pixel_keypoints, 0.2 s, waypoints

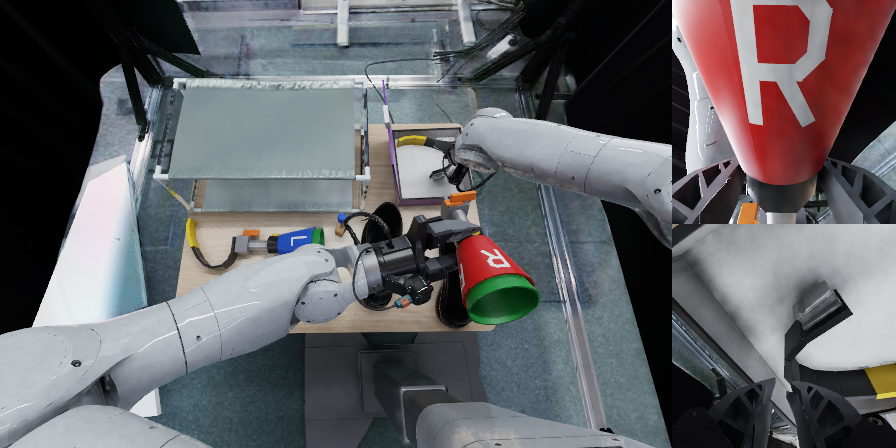R 325 -179 820, 17 -8 98, -91 -40 13, 15. L 214 27 490, 97 -23 11, 10 75 66, 45. Camera 792, 0 -32 -95

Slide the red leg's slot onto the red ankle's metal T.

R644387443631409455622402453 L570565496640552471641536536
